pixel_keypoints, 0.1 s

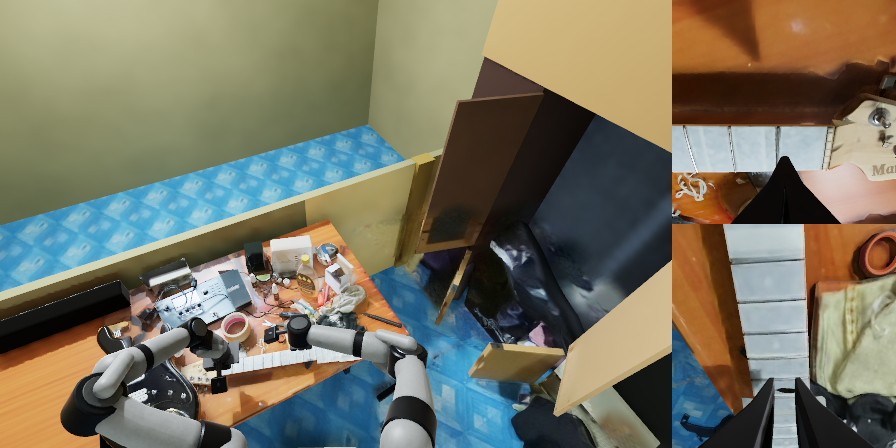R -112 397 1130, -4 71 70, -11 -70 71, 13. L -339 444 1090, -1 68 73, -98 12 -12, 0. Camera 1179, 1 -68 -73

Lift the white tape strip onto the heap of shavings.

R456658496458690500457680494 L378687478384711481391709481
